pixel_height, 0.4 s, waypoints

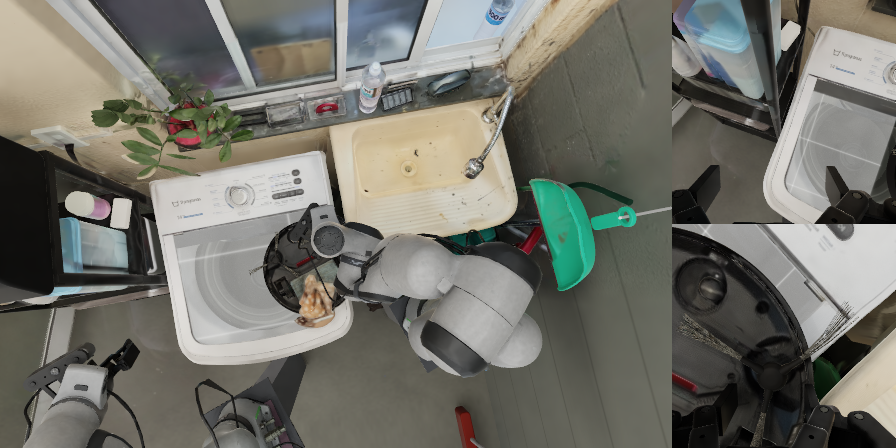R -27 1243 131, -3 99 13, 55 -9 83, 60. L -502 928 -162, -21 90 38, 87 0 49, 88. Camera 1311, 0 99 14, 100 0 0

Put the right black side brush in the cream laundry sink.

R327236068500503500501
